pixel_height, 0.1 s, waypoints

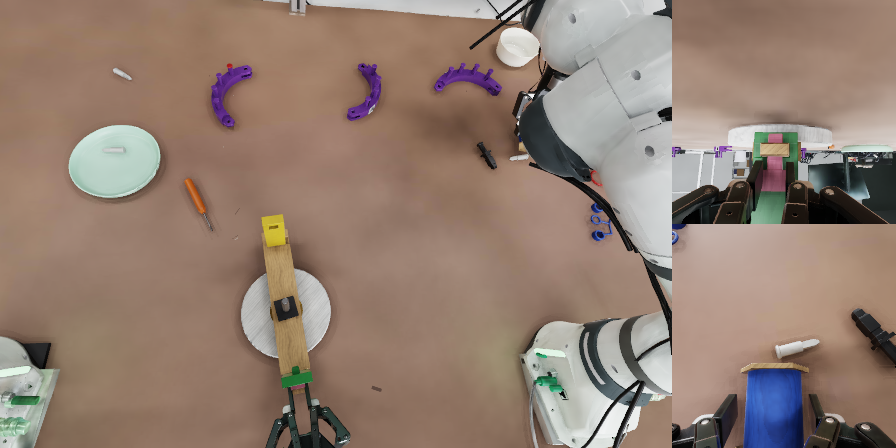R 573 676 559, -3 89 -45, -100 1 8, 64. L 6 647 -37, -20 38 90, -98 0 -21, 23. Camera 706, 10 92 39, 99 -10 0

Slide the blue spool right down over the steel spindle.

R530134029500500501459 L299394059500500500477
